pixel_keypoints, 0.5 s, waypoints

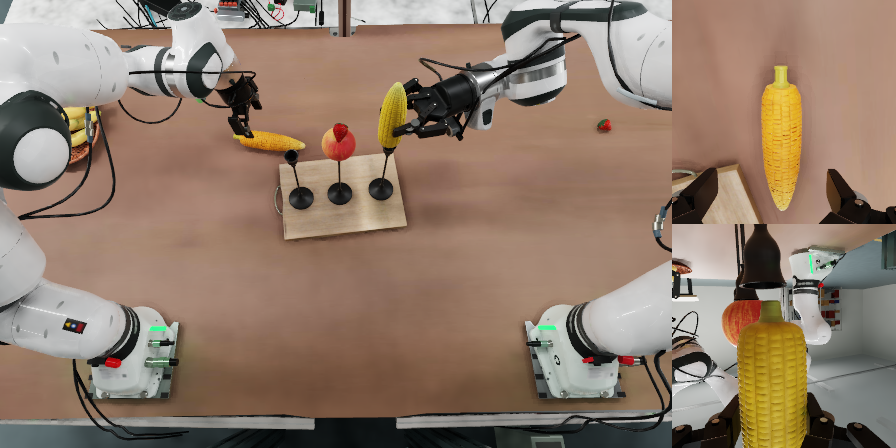R 111 -209 814, -91 39 -13, 41 84 -35, 53. L -221 -274 1091, 19 39 90, 16 -92 36, 89. Camera 1030, -2 -36 -93

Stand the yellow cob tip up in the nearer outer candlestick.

R606312494551334485558352503 L402306504424328502416373505
